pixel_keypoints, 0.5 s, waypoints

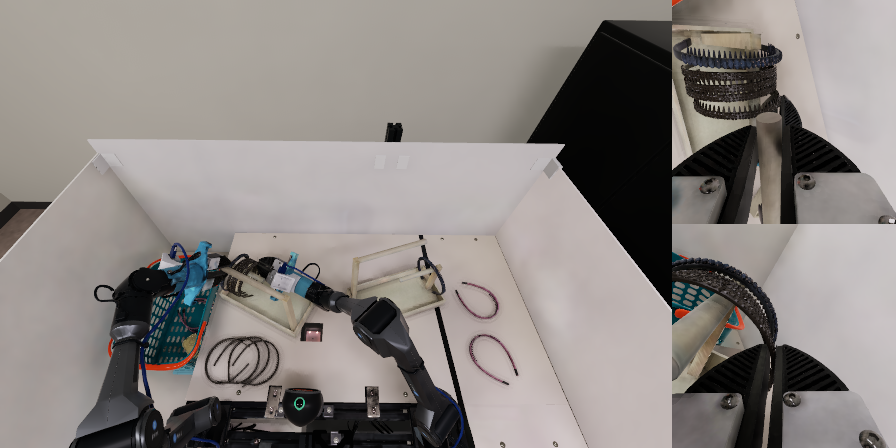R -245 131 914, -87 -38 33, 41 -91 3, 4. L -315 125 776, 31 -3 95, 32 -94 -13, 17. Camera 923, 1 -64 -77

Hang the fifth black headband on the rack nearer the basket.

R454582505423566506427551507 L354580499390561501388571498
